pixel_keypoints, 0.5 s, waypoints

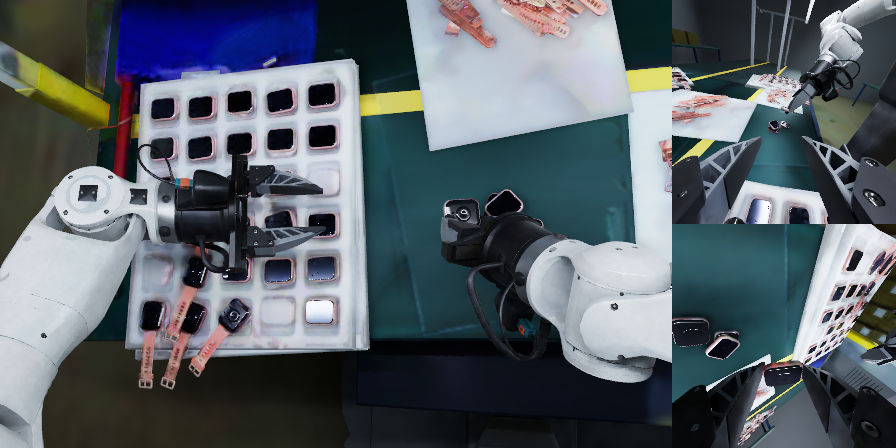R 155 -8 773, -33 -30 89, -94 5 -33, 43. L -28 -15 784, 100 0 6, 3 92 -40, 47. Camera 893, -27 -19 -94

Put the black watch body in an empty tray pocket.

R713521541620468483614440449 L440451511534477452537400465
